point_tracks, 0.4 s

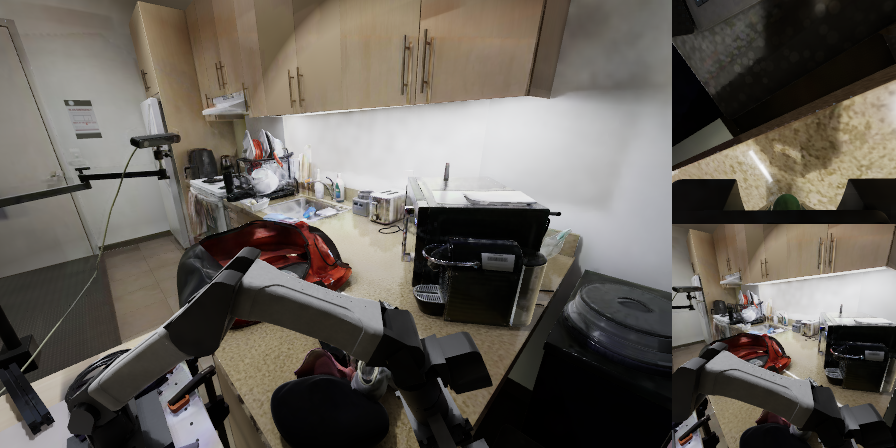R 173 334 498, 41 79 45, -90 44 4, 23. Camera 689, -4 -94 -35
0: (411.8, 369.6, 0.443)
1: (440.5, 400.3, 0.497)
2: (419.4, 410.0, 0.499)

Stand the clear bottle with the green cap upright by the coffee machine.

0: (407.5, 337.4, 0.448)
1: (449.3, 356.6, 0.501)
2: (442.4, 373.3, 0.492)
